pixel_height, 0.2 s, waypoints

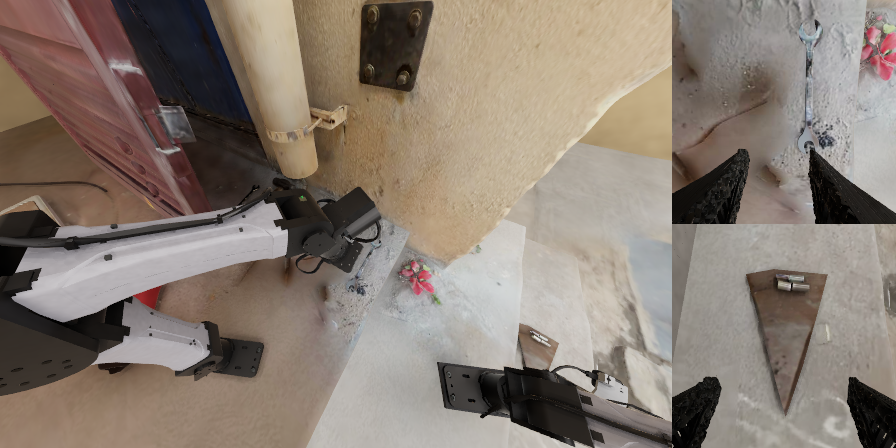R 628 740 -62, 33 80 50, 85 -1 -53, 93. L -1 434 217, 19 94 30, 84 1 -54, 46. Camera 865, -4 81 58, 100 5 0

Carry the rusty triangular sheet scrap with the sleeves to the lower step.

R569384141506499498501 L343254431500500500501
